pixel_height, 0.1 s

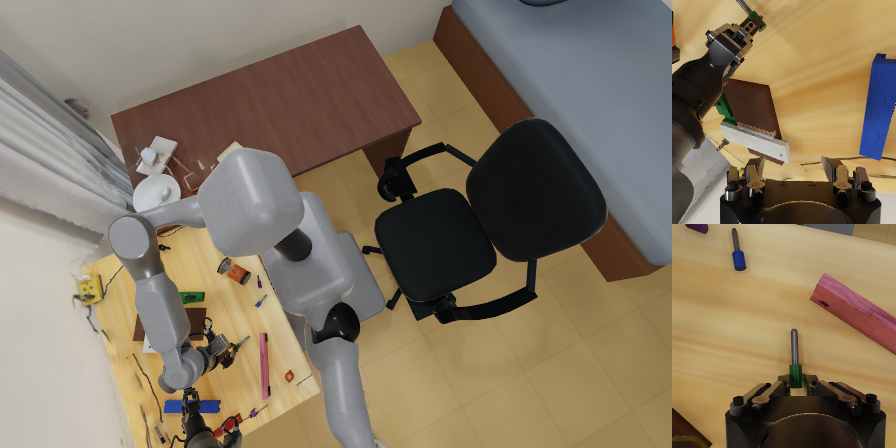R -340 1184 -61, 15 98 11, 67 -1 -75, 13. L -443 1057 -176, -57 67 48, -14 49 -86, 63. Camera 1188, 0 95 31, 100 0 0

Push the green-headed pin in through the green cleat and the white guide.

R231346035500511500487 L184391130500500500499
